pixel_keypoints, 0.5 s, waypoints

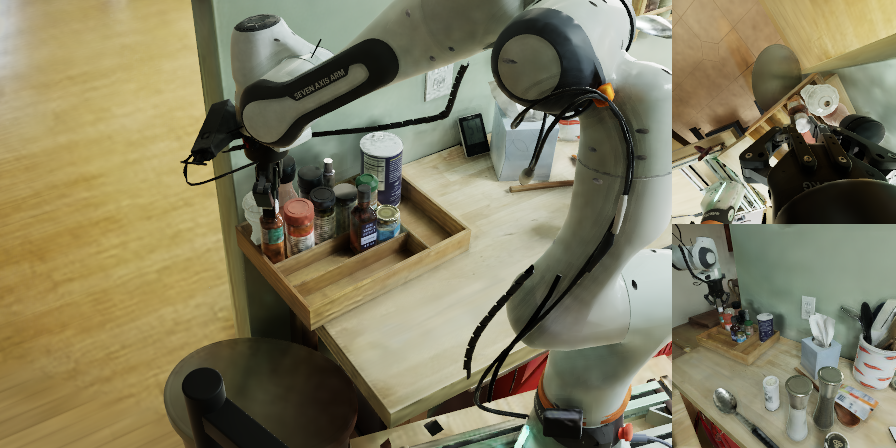R -113 -32 1304, 0 75 66, 13 -65 75, 28. Camera 984, -1 -75 -66

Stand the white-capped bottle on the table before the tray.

R431348466435443476437432460
